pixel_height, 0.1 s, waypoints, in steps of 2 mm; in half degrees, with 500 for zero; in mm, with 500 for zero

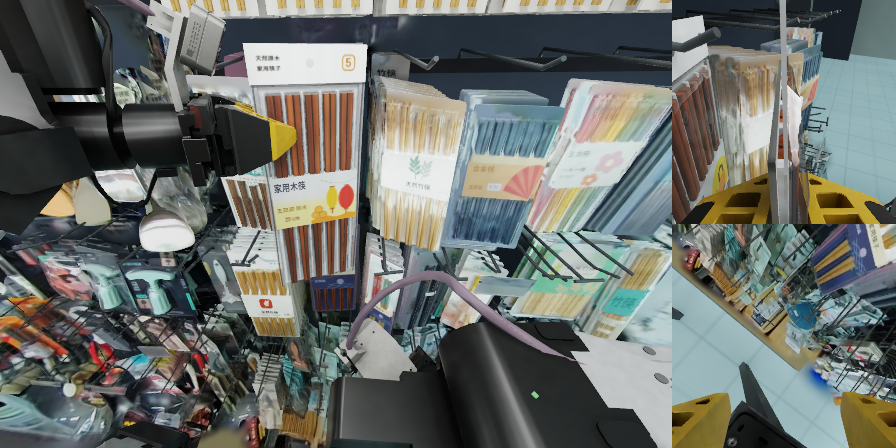R 77 397 144, -7 86 50, 74 -29 61, 55. L -56 92 278, 95 8 31, 31 -7 -95, 9. Camera 1365, -1 61 79, 100 1 0

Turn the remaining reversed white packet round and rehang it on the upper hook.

R396397481497499500501 L287122642508514496491
